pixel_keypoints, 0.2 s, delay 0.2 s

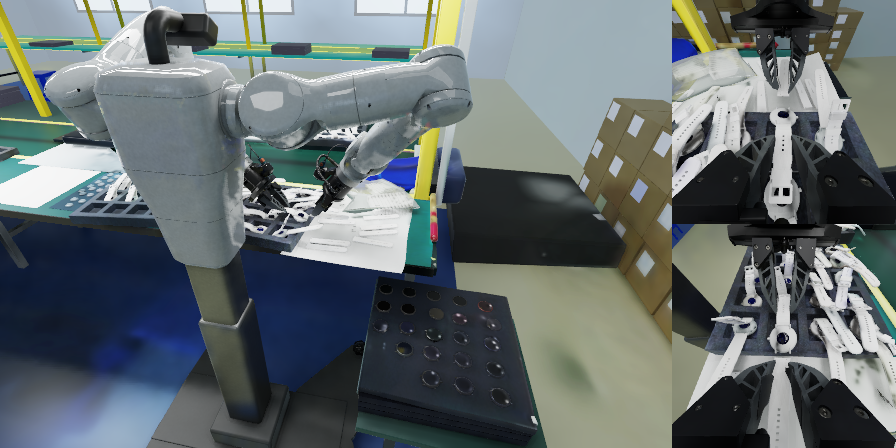R -58 -36 1043, -58 56 59, 29 -53 80, 19. L -159 -50 1071, 71 67 20, -29 54 -79, 19. Camera 612, 0 -83 -56

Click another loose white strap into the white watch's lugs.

R503445500479484507481479492 L421438502448481509452475495
